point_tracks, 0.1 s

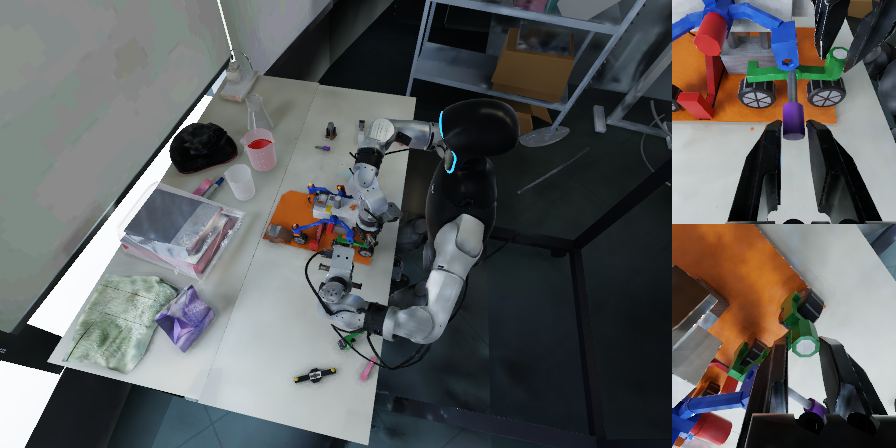R 83 48 933, 0 55 84, 52 71 -47, 18. L 26 97 902, 22 -42 88, 97 22 -13, 14. Camera 902, 0 -53 -85
0: (370.5, 216.6, 0.833)
1: (362.9, 236.6, 0.942)
2: (370.8, 247.0, 0.924)
10: (336.1, 288.0, 0.796)
11: (352.3, 262.7, 0.900)
12: (339.8, 259.6, 0.904)

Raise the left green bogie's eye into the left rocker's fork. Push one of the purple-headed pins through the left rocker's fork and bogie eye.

0: (369.2, 216.1, 0.834)
1: (363.0, 238.6, 0.939)
2: (367.2, 244.1, 0.929)
10: (335.7, 287.4, 0.794)
11: (349.1, 261.3, 0.899)
12: (341.6, 259.5, 0.901)
